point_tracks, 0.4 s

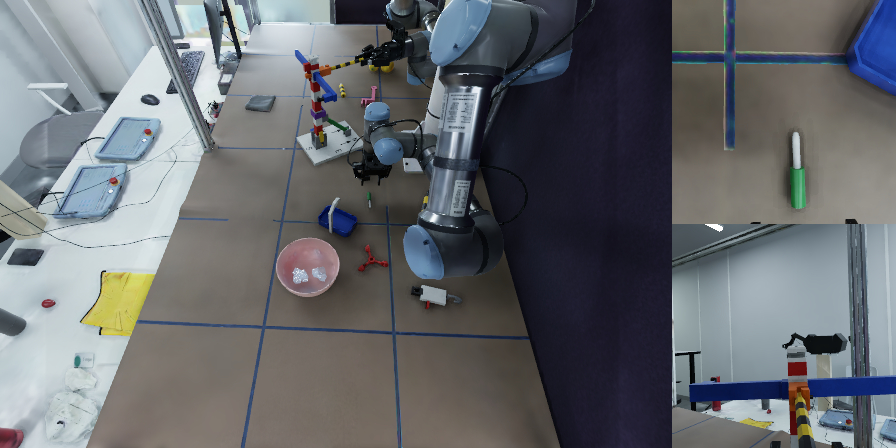R 93 -616 1256, -87 40 -28, -49 -69 53, 37. L 130 -157 1251, 2 58 81, -100 2 1, 57. Camera 1016, -2 -58 -82
0: (387.1, 52.4, 1.289)
1: (364.8, 63.8, 1.240)
2: (356.8, 57.3, 1.271)
10: (372.8, 158.6, 1.153)
11: (360.2, 182.4, 1.251)
12: (380.8, 182.1, 1.250)

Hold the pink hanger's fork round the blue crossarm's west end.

0: (392.5, 50.5, 1.304)
1: (371.3, 62.5, 1.255)
2: (362.9, 55.7, 1.284)
10: (372.8, 158.6, 1.153)
11: (360.2, 182.5, 1.251)
12: (380.8, 182.1, 1.250)
